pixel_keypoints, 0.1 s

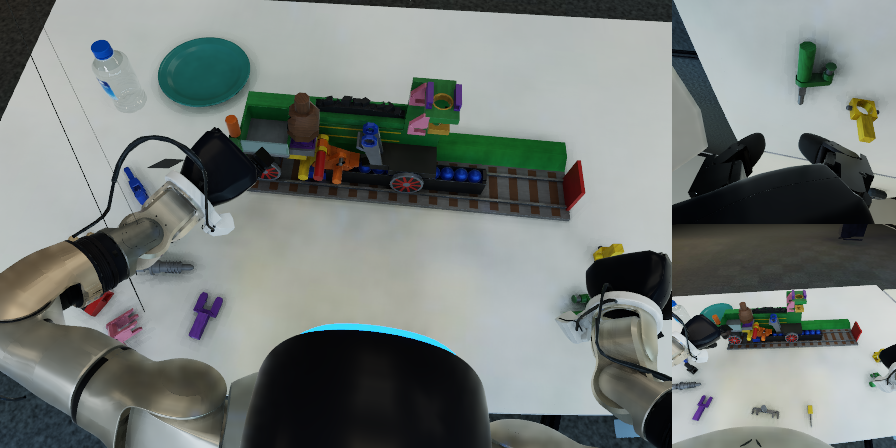R 389 107 625, 63 40 67, -8 -82 57, 33, tips -16 58 133, -16 99 130, -51 38 63. L -141 -69 699, -4 -8 100, 85 -53 -1, 26, tips 4 62 126, 5 96 132, 43 37 57. Camera 699, 0 -44 -90

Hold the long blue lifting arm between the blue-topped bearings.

R775576500808655497788592503t500501500i500500500 L368419508395414510365450502t500500500i500501500
